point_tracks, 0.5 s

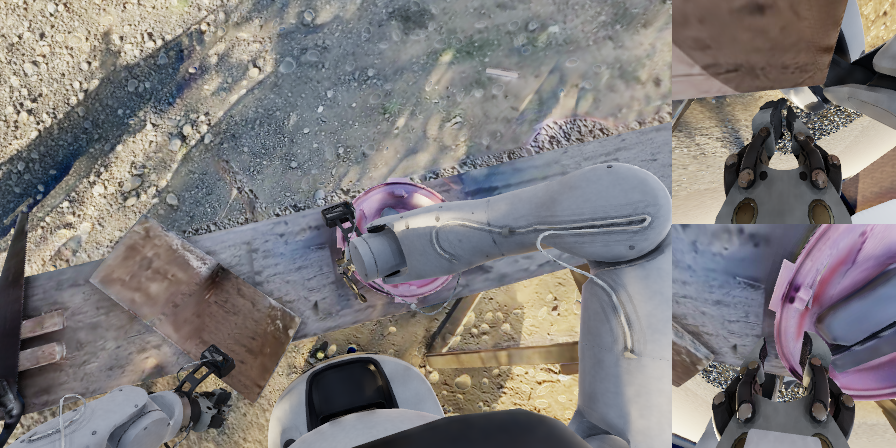R 40 79 854, -18 13 98, 91 -36 21, 47. L -239 398 790, 34 34 87, 82 34 -46, 0. Camera 904, 0 -28 -96
0: (366.1, 255.5, 0.737)
1: (340.1, 263.0, 0.847)
2: (365.7, 252.4, 0.861)
10: (186.9, 413.8, 0.685)
11: (228.9, 410.1, 0.786)
12: (222.6, 404.9, 0.795)

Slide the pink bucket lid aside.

0: (365.4, 257.9, 0.756)
1: (342.8, 263.9, 0.867)
2: (362.5, 255.7, 0.878)
10: (197.4, 405.3, 0.703)
11: (237.1, 403.2, 0.803)
12: (230.8, 398.1, 0.812)
